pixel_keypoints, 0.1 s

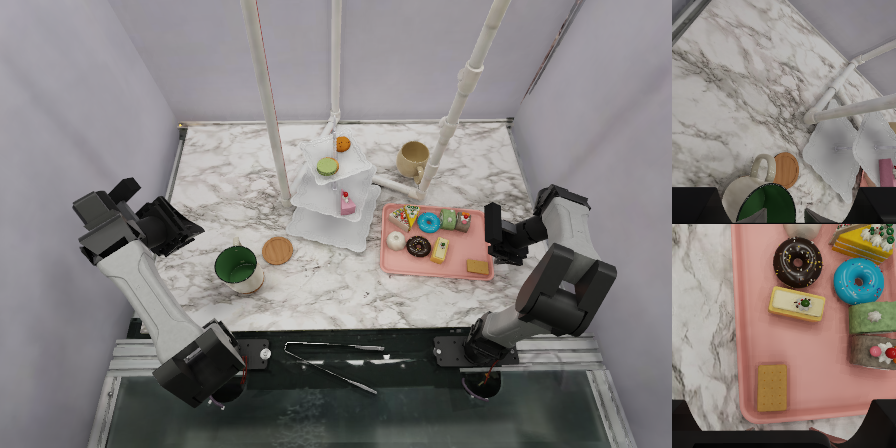R 422 77 960, -41 35 84, 16 -88 44, 46. L -308 24 809, 22 -26 94, 77 -55 -33, 32. Camera 961, 0 -49 -87

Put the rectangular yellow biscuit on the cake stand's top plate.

R697529512659567509657537508 L324544500369506499352527501
